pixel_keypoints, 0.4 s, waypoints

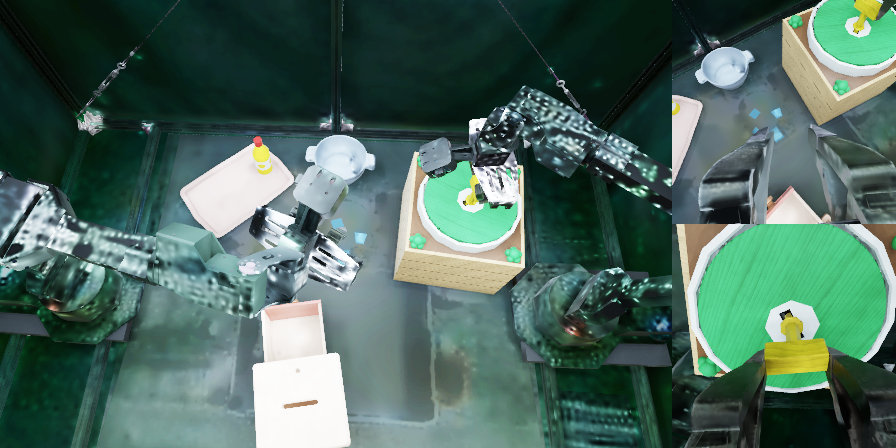R 242 -60 784, -1 43 90, -8 -90 43, 43. L -8 6 659, 41 -31 86, 84 49 -22, 27. Camera 927, 1 -41 -91

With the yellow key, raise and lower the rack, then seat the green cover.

R666388501639455512642442489 L454554500510520499480494501
